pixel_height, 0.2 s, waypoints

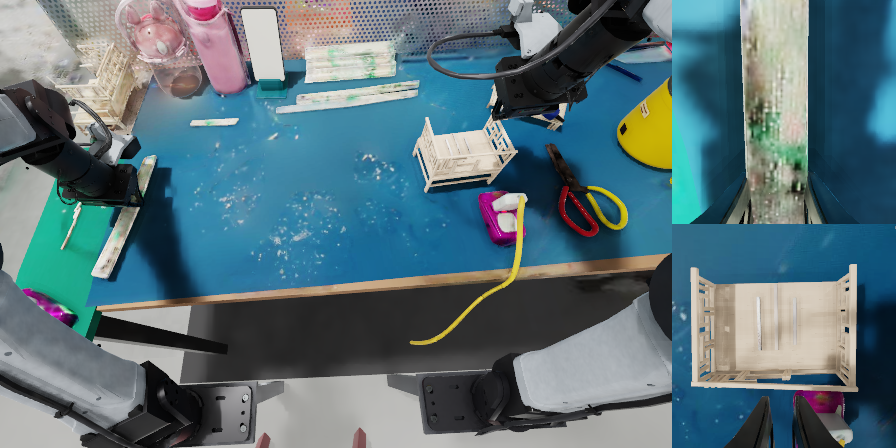R 254 354 354, -5 95 32, 99 0 15, 13. L -390 523 292, -1 99 13, 100 2 -3, 28. Camera 543, 0 91 42, 100 0 0

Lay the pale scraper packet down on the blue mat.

R503111189500500500499 L134196031504497507472
